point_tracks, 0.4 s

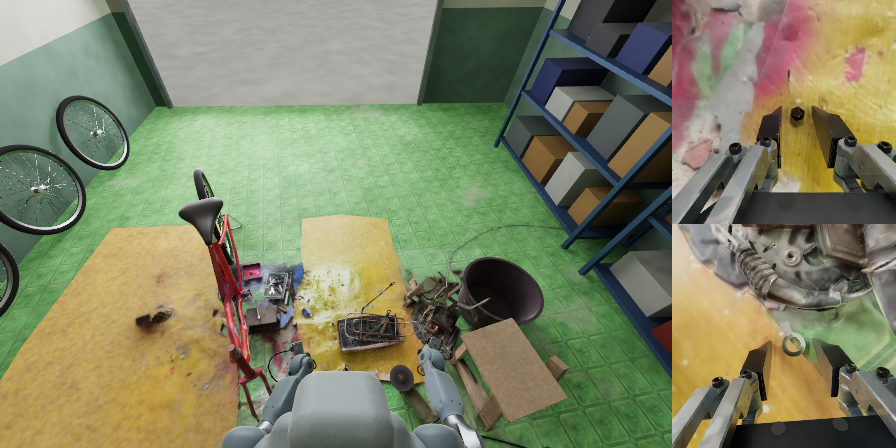R 454 655 1470, 20 31 93, 88 35 -31, 38. L -179 669 1470, -13 29 95, 95 -24 20, 26. Camera 1548, -1 -67 -74
0: (427.8, 356.0, 1.359)
1: (420.0, 350.6, 1.479)
2: (431.3, 356.2, 1.461)
10: (301.1, 359.8, 1.357)
11: (305.1, 354.7, 1.475)
12: (296.3, 357.7, 1.466)

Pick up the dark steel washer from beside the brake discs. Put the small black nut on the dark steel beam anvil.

0: (428.0, 356.7, 1.363)
1: (420.2, 351.4, 1.483)
2: (431.5, 356.9, 1.465)
10: (301.3, 360.4, 1.358)
11: (305.3, 355.4, 1.476)
12: (296.4, 358.4, 1.467)
